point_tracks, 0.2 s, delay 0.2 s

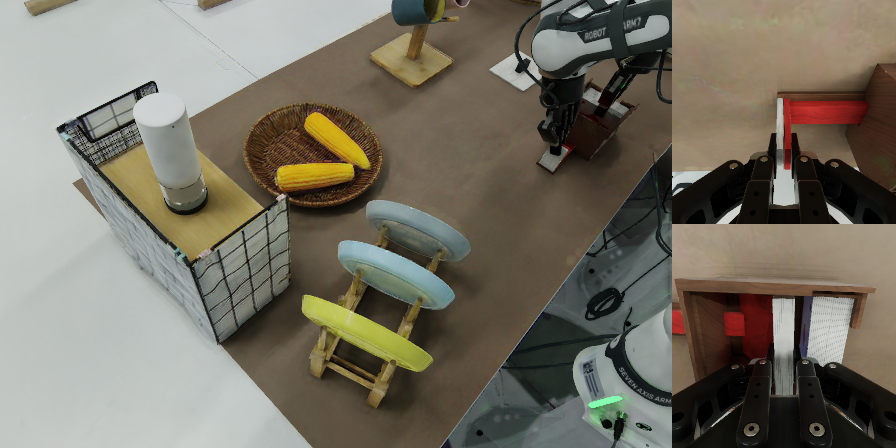R 592 -256 1027, -6 59 81, 68 -57 46, 18. L 463 -160 968, 23 76 61, 70 -57 43, 14. Camera 732, 7 -57 -82
0: (634.0, 61.5, 0.930)
1: (599.3, 112.6, 1.019)
2: (606.3, 104.8, 1.036)
10: (561.8, 94.0, 0.894)
11: (561.8, 143.2, 0.975)
12: (553.7, 151.3, 0.960)

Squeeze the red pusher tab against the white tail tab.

0: (628.6, 66.1, 0.939)
1: (594.6, 113.7, 1.032)
2: (598.4, 109.7, 1.041)
10: (560.8, 95.5, 0.897)
11: (559.6, 146.6, 0.974)
12: (555.1, 151.3, 0.965)
